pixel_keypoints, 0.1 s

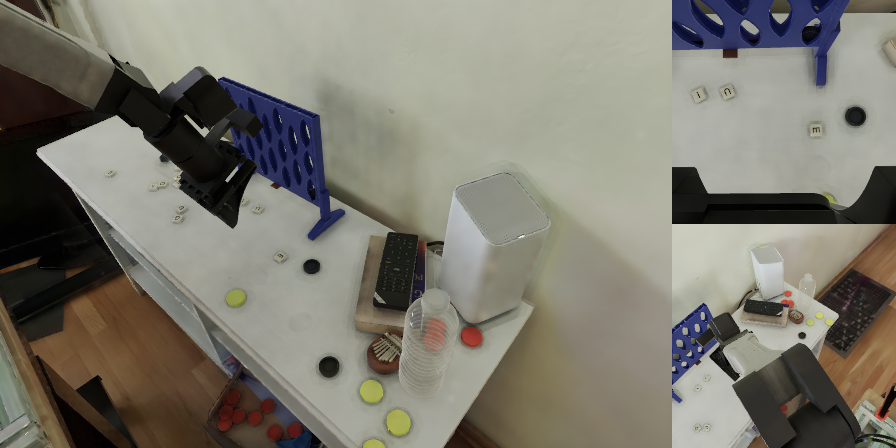R -192 -13 694, 33 43 84, 74 43 -52, 48. Camera 585, -5 -72 -69

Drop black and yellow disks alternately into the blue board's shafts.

R351457498377507494404535490
